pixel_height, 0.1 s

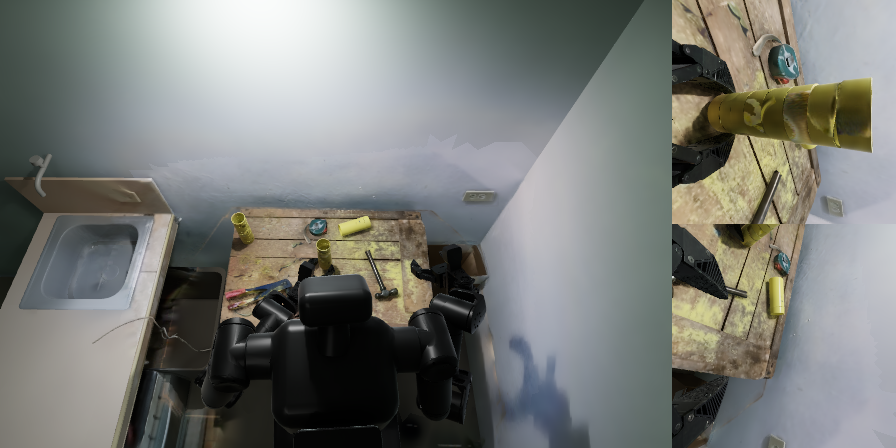R 305 1201 545, -27 59 76, 95 3 31, 95. L -43 1387 593, 41 47 78, 89 -2 -45, 50. Camera 1396, 0 87 49, 100 0 0

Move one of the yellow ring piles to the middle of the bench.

L325264000500500502496
